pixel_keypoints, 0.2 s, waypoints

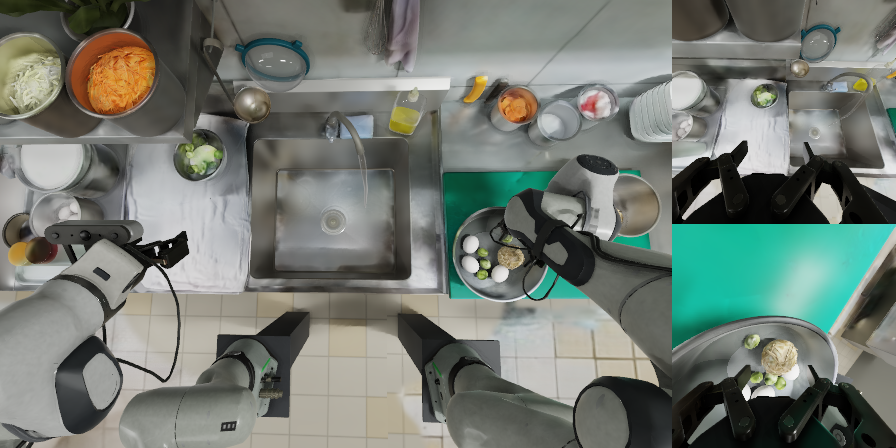R 493 78 889, 3 55 83, 48 73 -50, 88. L -338 22 626, 6 -39 92, 100 0 -6, 88. Camera 1018, -5 -12 -99

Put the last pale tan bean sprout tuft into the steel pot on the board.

R693512530659525526687569526
